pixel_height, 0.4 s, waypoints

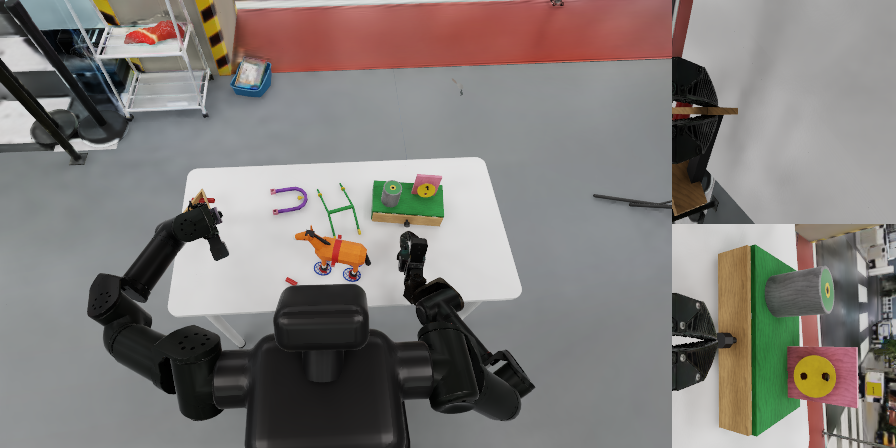R 254 1205 608, 8 41 91, 100 0 -9, 0. L -427 1193 667, -21 83 51, -91 3 -42, 7. Camera 1280, 0 88 47, 100 0 0

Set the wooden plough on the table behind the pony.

R408234074 L212216099500500500493
